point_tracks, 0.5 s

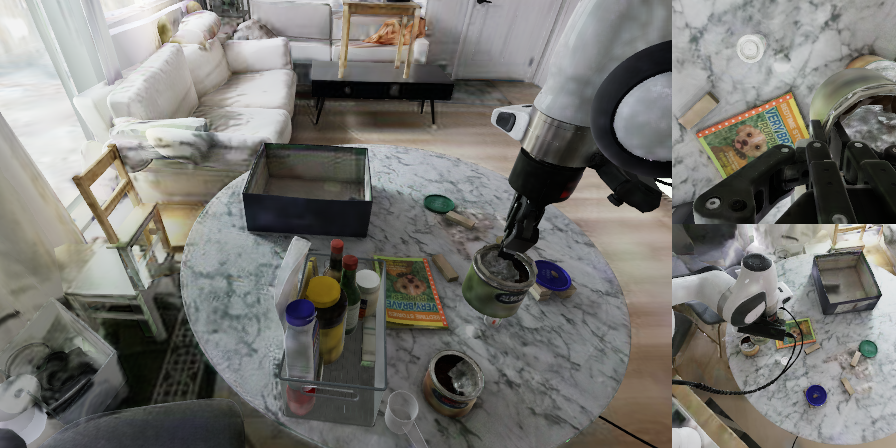R 257 42 536, -4 77 64, -40 57 -72, 11. Camera 597, 5 -78 -63
0: (538.9, 184.8, 0.460)
1: (507.2, 245.5, 0.547)
2: (506.1, 258.3, 0.525)

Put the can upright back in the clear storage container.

0: (484.9, 195.1, 0.446)
1: (461.0, 259.1, 0.528)
2: (459.0, 267.9, 0.513)
